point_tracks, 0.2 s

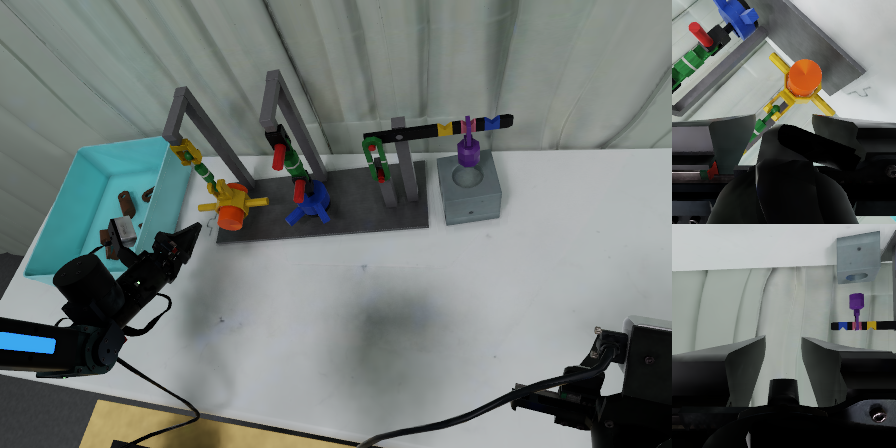R 258 115 403, 36 -54 76, -93 -12 36, 29. L -246 20 754, 46 -63 63, -50 40 77, 58. Camera 705, -26 -49 -84
0: (639.8, 478.3, 0.312)
1: (650.5, 355.9, 0.394)
2: (588.0, 344.0, 0.412)
10: (139.5, 286.0, 0.678)
11: (186.3, 244.2, 0.784)
12: (197.7, 226.9, 0.724)

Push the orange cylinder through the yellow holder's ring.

done
